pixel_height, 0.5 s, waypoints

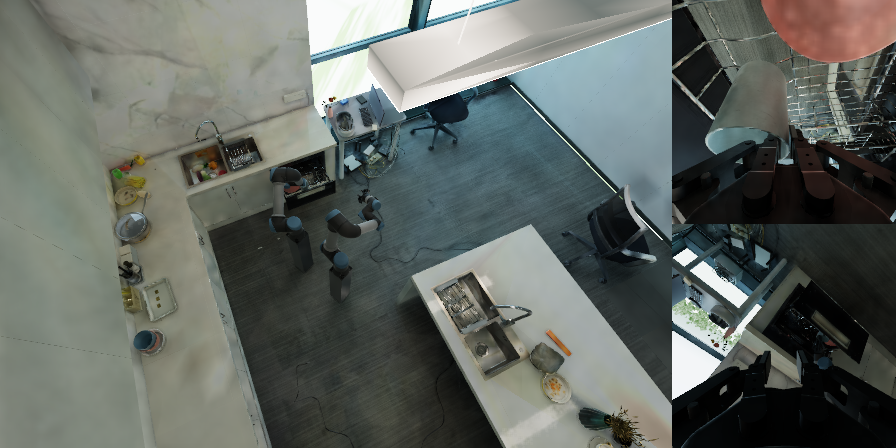R 208 2392 1509, -38 56 74, -55 51 -66, 31. L -337 2818 1919, 55 82 14, -25 0 97, 9. Camera 2987, 0 89 45, 100 0 0

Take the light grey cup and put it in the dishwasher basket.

R360193596500500500501 L303182162500500500492
